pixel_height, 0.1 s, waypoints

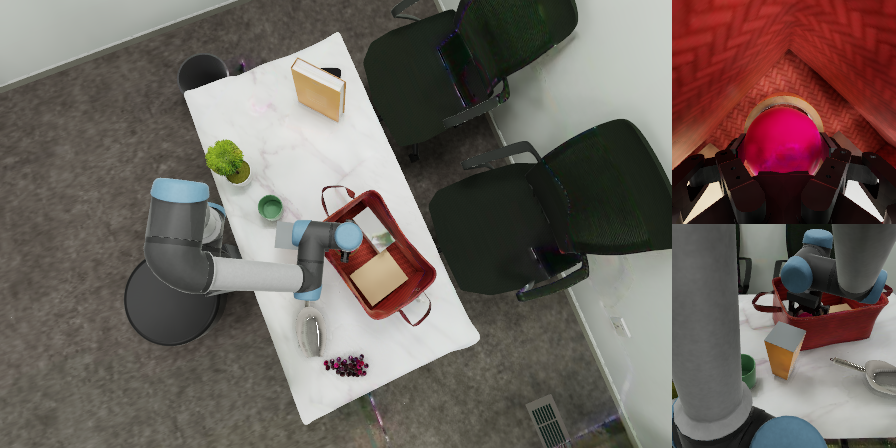R 36 1441 94, 0 100 0, 14 0 99, 72. Camera 1508, 0 99 11, 100 0 0

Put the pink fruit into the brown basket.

R347242063500500500460
